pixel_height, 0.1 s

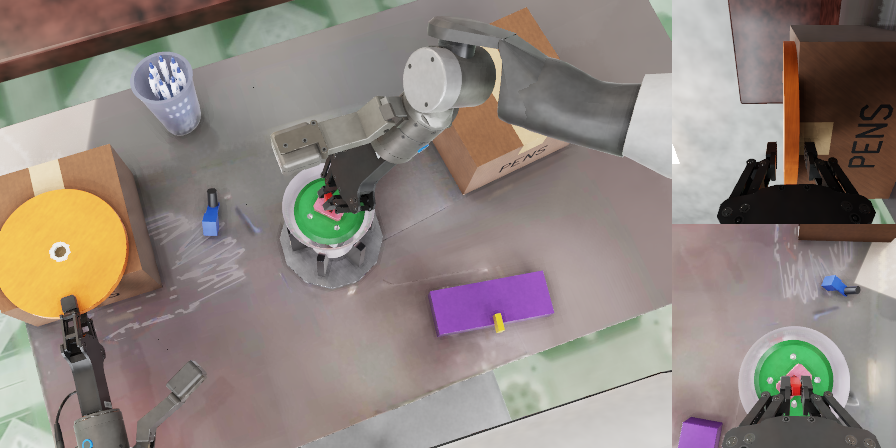R -9 858 284, -47 86 -18, -35 0 94, 10. L -331 921 161, -31 0 95, 0 100 0, 26. Camera 1045, 0 96 28, 100 0 0

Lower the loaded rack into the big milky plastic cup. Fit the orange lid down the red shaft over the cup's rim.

R329199183500500500490 L074307124500500500499
